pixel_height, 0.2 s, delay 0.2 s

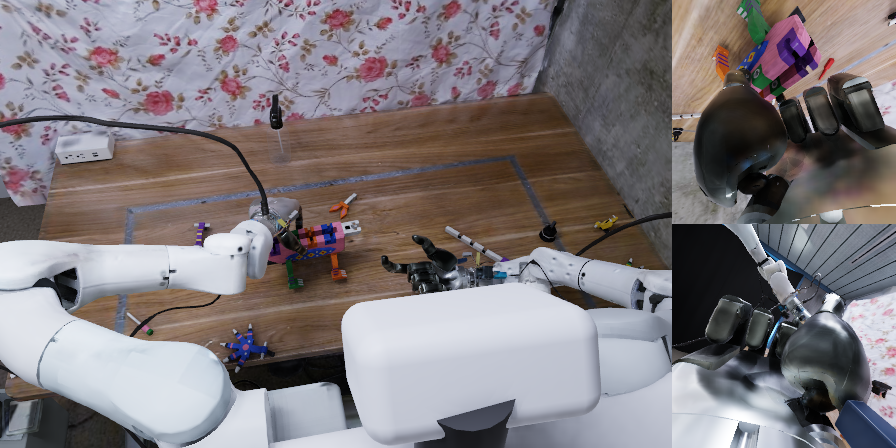R 130 853 609, -59 -80 9, 78 -55 30, 60, tips -5 -136 242, -4 -210 242, 9 -149 145, 31 -152 139, 49 -153 126. L -78 920 683, 25 97 6, -24 0 97, 42, tips -35 146 228, -35 200 226, -17 158 128, 3 162 122, 21 171 111. Camera 1060, 0 78 62, 100 0 0

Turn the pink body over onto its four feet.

R403251207500500500502t500500500i500500500 L301242136500501500458t500500500i500499500r500500500
